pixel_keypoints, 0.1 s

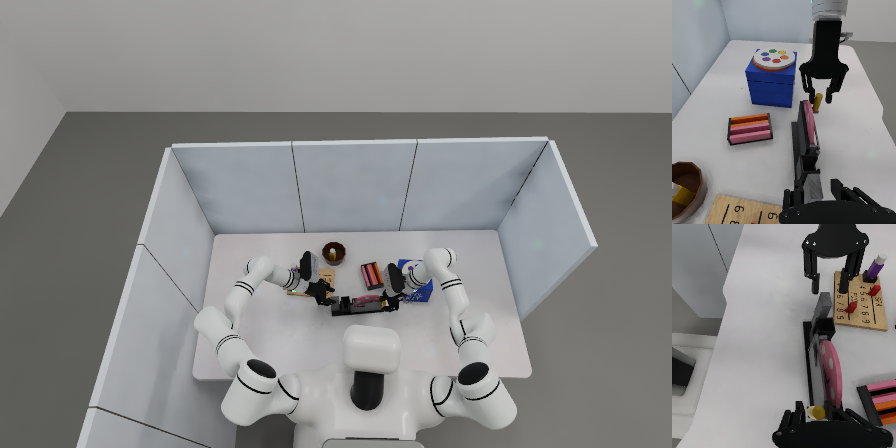R 166 278 1362, -42 55 72, -9 -82 57, 28. L -15 249 1363, 66 37 65, 9 82 -57, 39. Camera 1381, -2 -57 -82

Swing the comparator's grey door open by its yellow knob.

R567596500549626503548611498 L472595505497623502496595506
